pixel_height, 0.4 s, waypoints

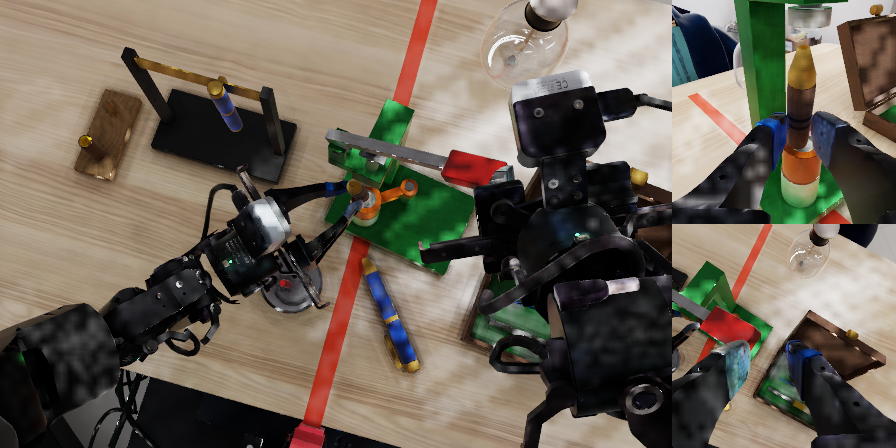R 137 489 146, 4 77 64, 98 -16 14, 23. L 16 712 190, 86 -3 51, 51 1 -86, 15. Camera 818, 0 98 22, 100 0 0

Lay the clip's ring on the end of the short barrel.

R593218303486518496501 L352197110506501488485
